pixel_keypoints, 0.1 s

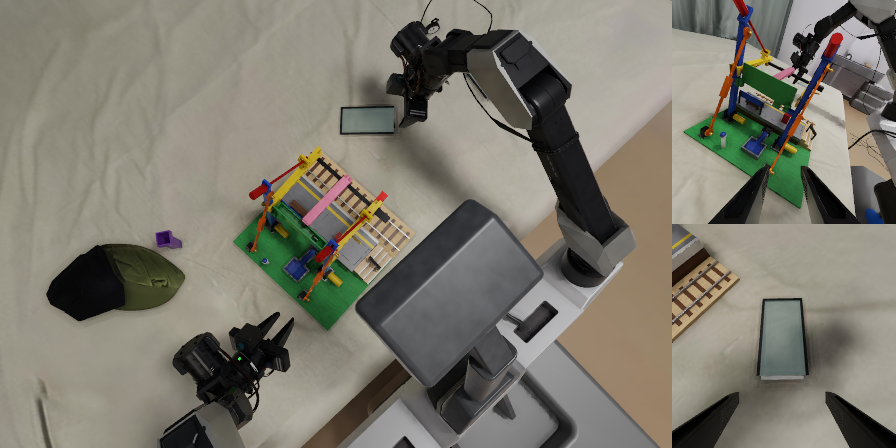R 150 -259 1060, -23 20 95, 4 -98 21, 74. L -101 182 890, 47 -53 70, 88 25 -41, 29. Camera 1060, 0 -21 -98

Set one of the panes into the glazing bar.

R588290500566359499567298501 L408727510456661511436647504
